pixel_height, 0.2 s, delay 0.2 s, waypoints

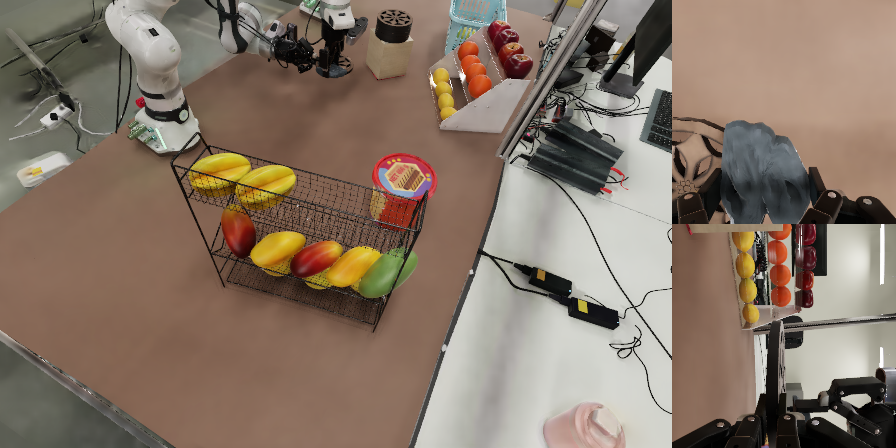R -12 730 1235, 91 0 -41, 0 -100 0, 10. L 27 701 1139, 0 100 0, -41 -1 -91, 75. Camera 871, 5 81 58, 100 -6 0

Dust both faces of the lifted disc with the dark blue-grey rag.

R320062140500500500490 L331070171500501500460
